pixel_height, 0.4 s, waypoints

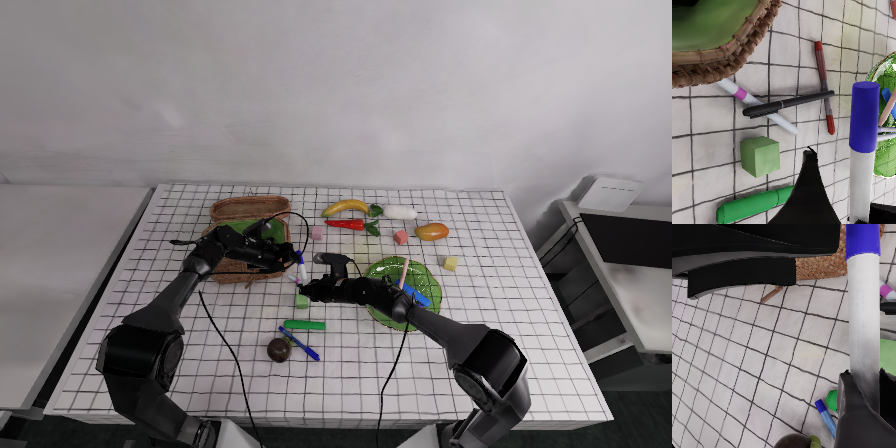R -48 748 380, -64 69 34, 77 56 30, 14. L -104 719 446, 59 77 26, 79 -61 2, 53. Camera 894, 2 78 63, 100 -3 0

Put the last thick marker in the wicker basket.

R308286138502504506486 L298264161497495494501
